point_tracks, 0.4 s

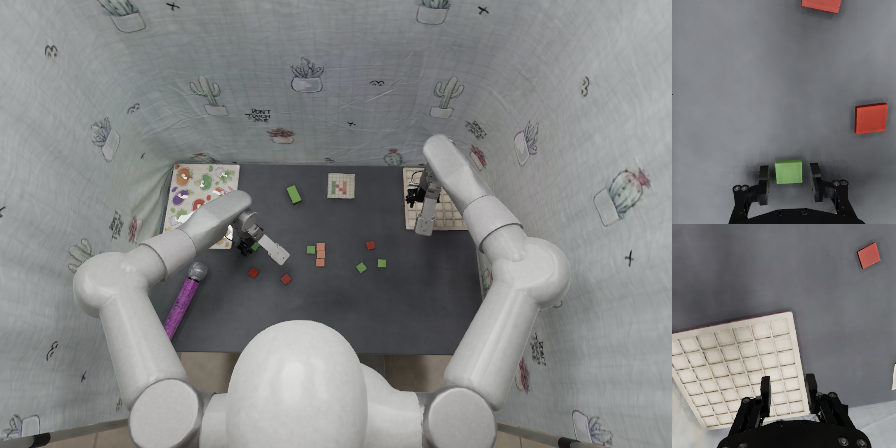R 239 -57 1183, -1 35 94, -99 -14 4, 33. L -252 63 1269, -2 35 94, -58 76 -29, 38. Camera 1223, 1 -36 -93
0: (428.8, 185.4, 1.070)
1: (428.7, 205.3, 1.182)
2: (410.2, 202.6, 1.184)
10: (246.5, 231.4, 1.157)
11: (247.7, 251.9, 1.261)
12: (259.7, 237.2, 1.278)

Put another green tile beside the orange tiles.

0: (428.9, 185.4, 1.070)
1: (428.9, 205.3, 1.182)
2: (410.2, 202.6, 1.184)
10: (246.9, 231.8, 1.156)
11: (250.5, 249.2, 1.264)
12: (257.7, 240.4, 1.274)
